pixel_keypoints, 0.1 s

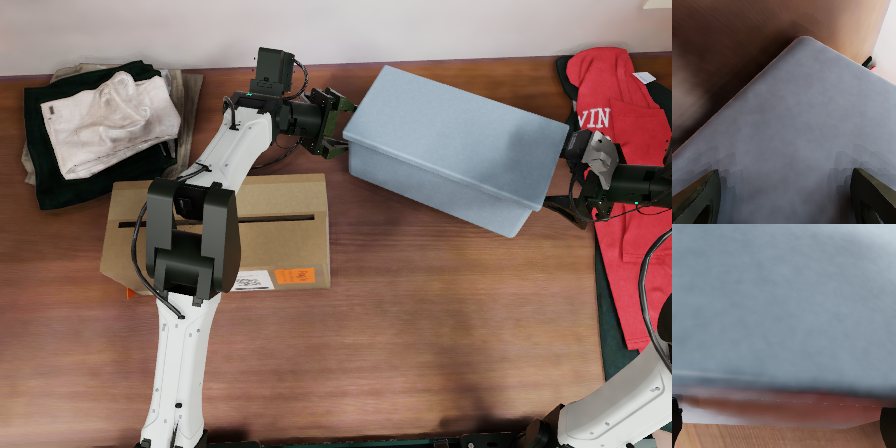R 351 -74 752, -66 -15 73, 44 -87 21, 85. L 34 -176 850, 84 1 54, 27 -87 -41, 65. Camera 798, -2 -38 -93

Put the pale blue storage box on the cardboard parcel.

R803424448701460443723368448 L466334448533317451520382449
